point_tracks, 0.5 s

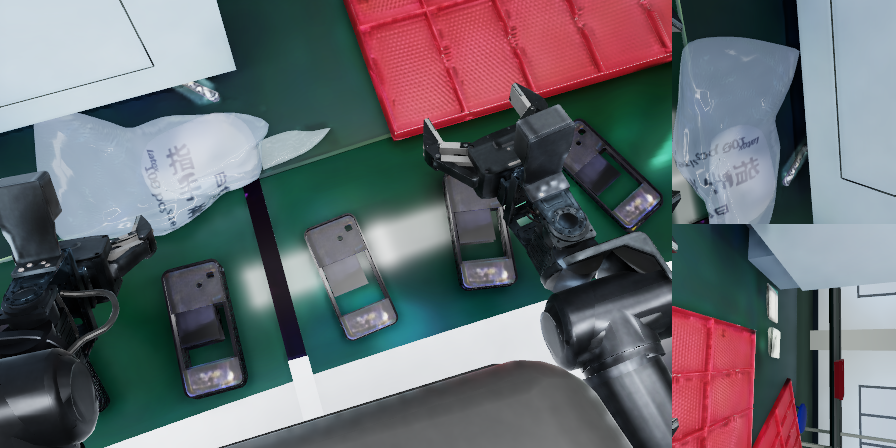R 151 -146 820, -38 -79 48, 92 -38 12, 107. L -275 5 795, -9 -46 88, 99 -15 2, 105. Camera 907, 0 -28 -96
0: (515.2, 176.6, 0.762)
1: (415.0, 119.5, 0.813)
2: (511.1, 81.1, 0.827)
10: (69.3, 284.7, 0.689)
11: (150.3, 220.4, 0.796)
12: (41.6, 236.8, 0.794)

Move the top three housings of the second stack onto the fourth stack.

0: (515.2, 177.8, 0.762)
1: (414.3, 122.0, 0.814)
2: (509.9, 81.9, 0.827)
10: (103.2, 291.6, 0.677)
11: (179.2, 252.2, 0.796)
12: (82.7, 270.7, 0.793)
